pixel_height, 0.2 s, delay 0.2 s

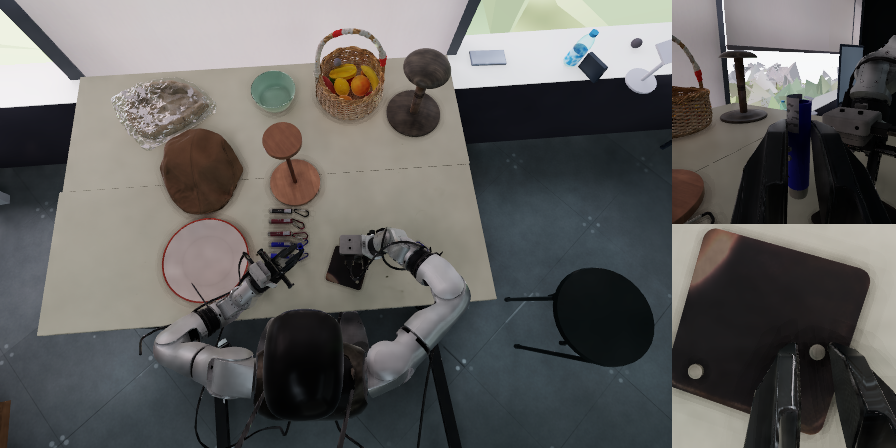R 52 972 213, -50 86 -2, 0 2 100, 17. L -85 836 197, 75 -26 61, 63 1 -77, 12. Camera 989, 1 95 30, 100 -1 0

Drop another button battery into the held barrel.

R353255017501500500483 L298250153500500500488
